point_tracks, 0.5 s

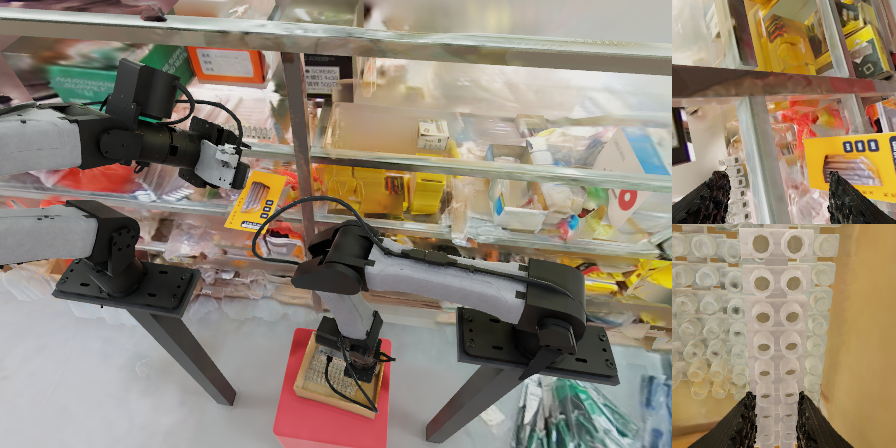R 68 352 936, 6 55 83, 31 -80 51, 21. L -167 -111 661, 60 2 80, -31 93 21, 50. Camera 1243, 0 -62 -78
0: (363.3, 352.9, 0.836)
1: (360.9, 374.4, 0.926)
2: (365.6, 357.8, 0.947)
10: (176.1, 147.5, 0.565)
11: (235.3, 179.4, 0.668)
12: (245.8, 140.9, 0.654)

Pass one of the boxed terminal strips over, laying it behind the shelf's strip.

0: (362.6, 333.1, 0.763)
1: (359.1, 357.4, 0.853)
2: (362.6, 345.9, 0.867)
10: (176.1, 147.5, 0.565)
11: (235.3, 179.3, 0.668)
12: (245.7, 140.9, 0.654)
